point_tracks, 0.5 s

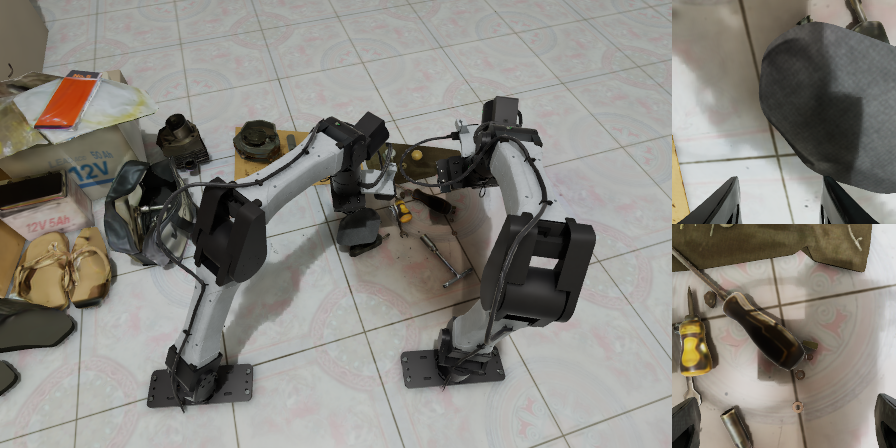R 271 -96 860, -5 11 99, 99 -12 6, 87. L 29 -49 882, 7 36 93, 10 92 -37, 40. Camera 835, -1 -54 -84
0: (482.8, 165.8, 0.741)
1: (436.1, 182.7, 0.857)
2: (483.4, 177.2, 0.864)
10: (346.4, 177.0, 0.771)
11: (350.3, 214.6, 0.871)
12: (347.3, 190.4, 0.893)

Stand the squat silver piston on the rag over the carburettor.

0: (444.8, 155.5, 0.777)
1: (403.5, 175.8, 0.890)
2: (448.9, 168.4, 0.901)
10: (323.3, 181.1, 0.745)
11: (335.2, 216.6, 0.847)
12: (326.1, 192.8, 0.868)
